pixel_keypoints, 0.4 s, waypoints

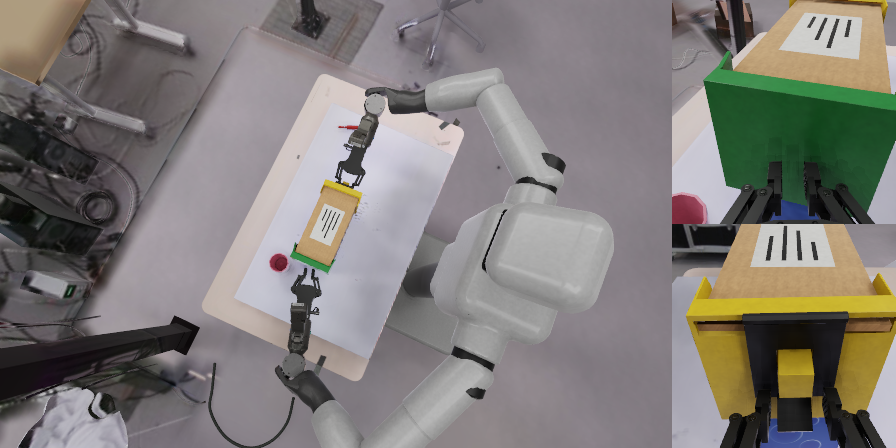R 29 -120 1123, -36 93 10, -93 -36 5, 36. L -80 143 1064, 12 -93 35, 99 13 -2, 16. Camera 1240, 0 -19 -98

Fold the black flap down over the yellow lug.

R523391502519449501499439501 L466632499477572499469570499
